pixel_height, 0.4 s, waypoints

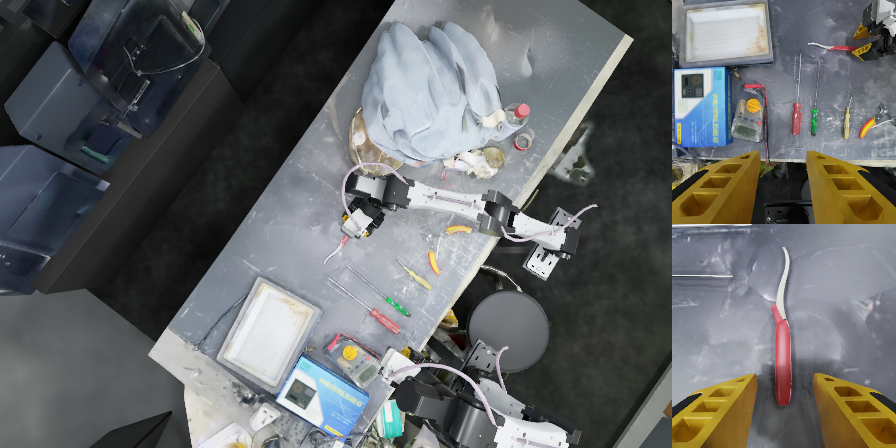R 55 1326 75, -41 77 -49, -79 -3 62, 42. L 144 1047 -249, -39 88 27, 54 -2 84, 35. Camera 1356, 0 100 6, 100 0 0

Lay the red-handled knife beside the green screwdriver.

R353230012501499499499 L400362308500500500501
